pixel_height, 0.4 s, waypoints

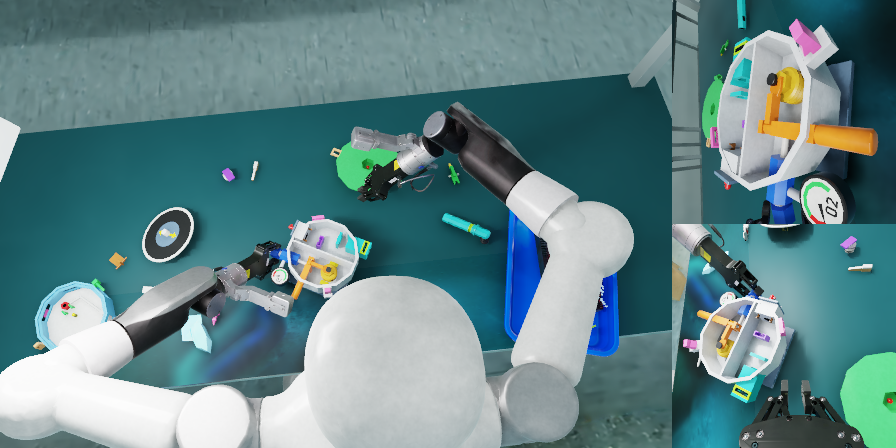R 51 1079 493, -64 75 -16, 1 22 98, 16. L -169 1191 379, 48 67 56, -19 71 -68, 36. Camera 1260, -1 93 36, 100 1 0

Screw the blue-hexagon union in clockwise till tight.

R364193182500500500499 L275252075472501514501
